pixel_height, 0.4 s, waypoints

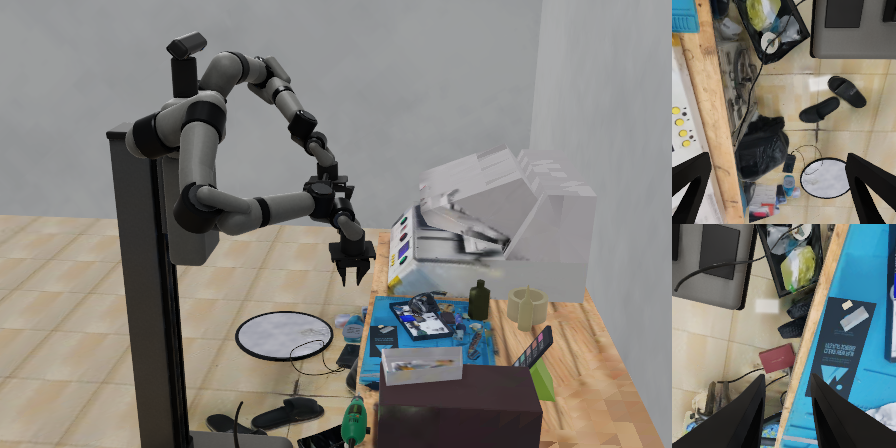R 35 734 1620, -2 98 20, 99 -1 14, 30. L -18 671 1945, 4 100 0, -99 4 12, 89. Camera 889, 0 34 94, 100 0 0

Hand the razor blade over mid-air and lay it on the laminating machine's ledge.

R373295109511570498501 L329210218500500500499
